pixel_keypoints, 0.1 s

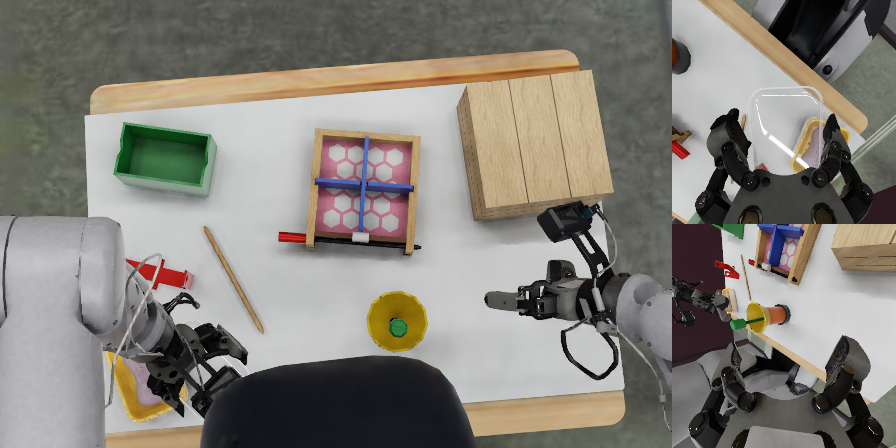R 236 84 1157, -65 -9 75, 75 -17 63, 120. L -174 221 1234, 43 50 75, -70 71 -8, 106. Camera 1345, 0 -17 -99

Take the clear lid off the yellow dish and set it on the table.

R756616500643614499710578501 L346687500373778500421684500
